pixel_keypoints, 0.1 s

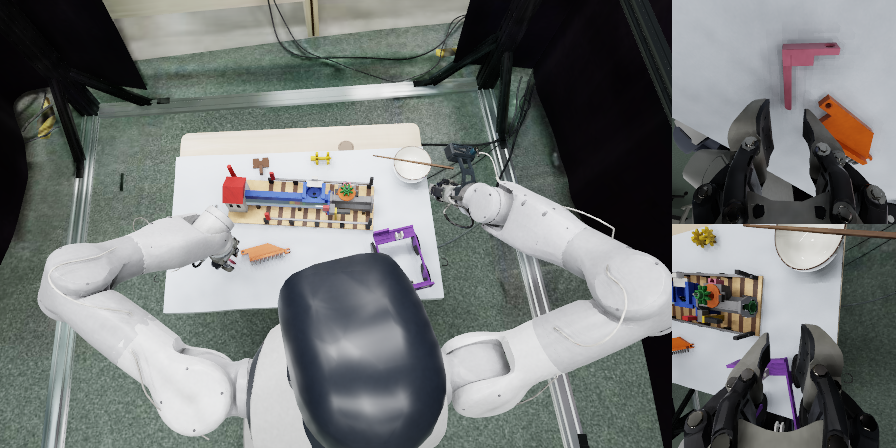R 259 -92 1128, -33 -24 91, 93 8 36, 23. L -303 101 1236, -3 34 94, 55 -78 30, 26. Camera 1235, 0 -34 -94

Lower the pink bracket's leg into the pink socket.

R626460500590446499606449501 L386534504399545503391560505
